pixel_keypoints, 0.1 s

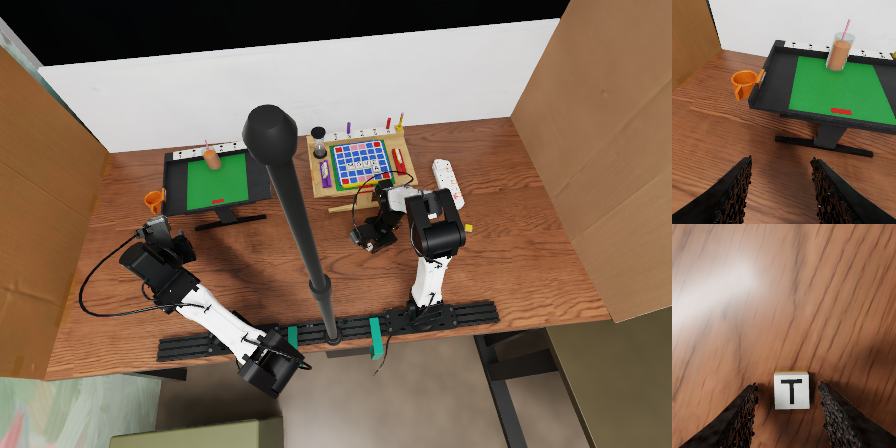R 113 72 1093, -34 61 72, -45 -77 44, 40. L -421 30 862, -30 -55 78, 94 -31 15, 36. Camera 1011, -2 -48 -88

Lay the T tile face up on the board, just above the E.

R551498500540544499529519503 L334562500350511501325524499
